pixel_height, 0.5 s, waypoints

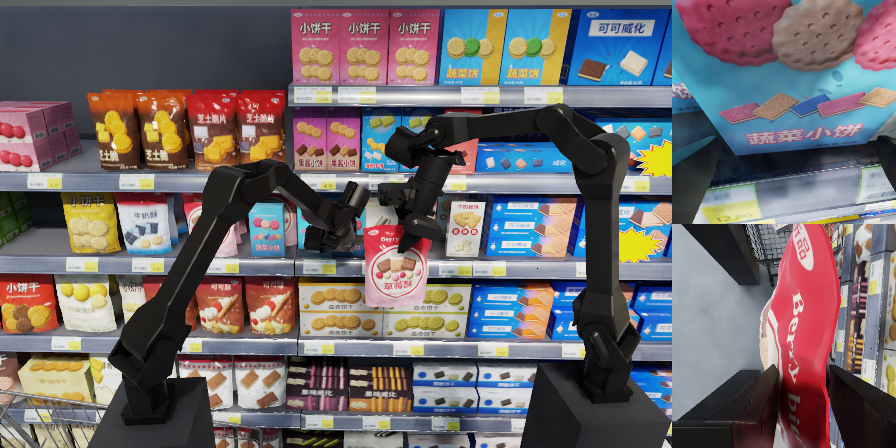R 129 396 814, -33 94 -4, -4 2 100, 21. L 27 511 1033, 11 65 76, 99 2 -15, 86. Camera 538, 0 39 92, 100 0 0

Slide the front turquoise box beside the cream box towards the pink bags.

R401246141500500500491 L349248027500497500500
